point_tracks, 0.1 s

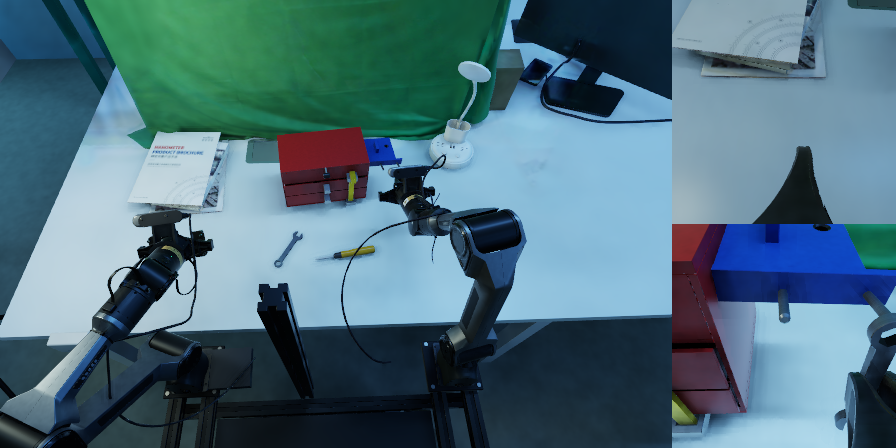R 174 -114 1037, -11 -50 86, 99 -10 7, 10. L -333 28 838, -11 -29 95, 99 -11 8, 59. Camera 914, 0 -54 -84
0: (412.0, 201.9, 0.934)
1: (394.3, 182.9, 1.036)
2: (404.9, 181.9, 1.038)
10: (168.6, 257.2, 0.724)
11: (203.8, 234.9, 0.841)
12: (167.2, 238.8, 0.835)

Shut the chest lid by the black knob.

0: (413.2, 202.3, 0.926)
1: (396.8, 183.0, 1.029)
2: (404.0, 182.2, 1.030)
10: (168.1, 257.0, 0.722)
11: (203.6, 234.5, 0.839)
12: (166.4, 238.4, 0.833)
